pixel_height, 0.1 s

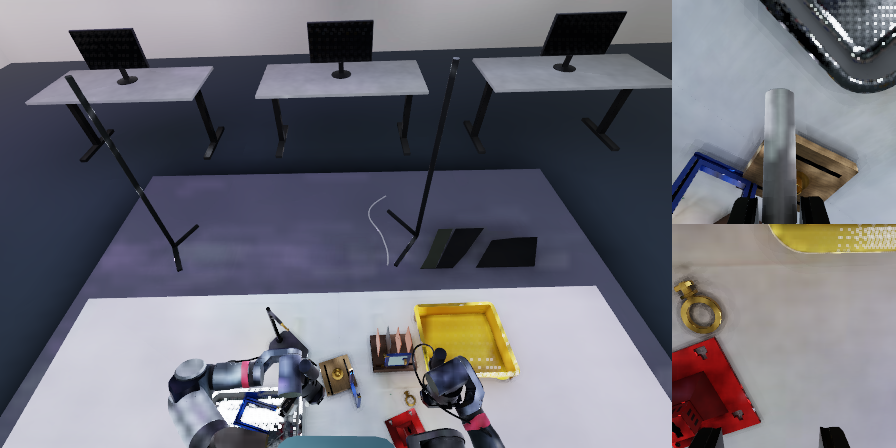R 302 1210 310, 5 100 -2, 100 -5 2, 45. L -118 1191 345, 18 98 8, -72 7 69, 18. Camera 1337, -2 73 69, 100 3 0

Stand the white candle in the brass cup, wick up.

L314390145501500498482
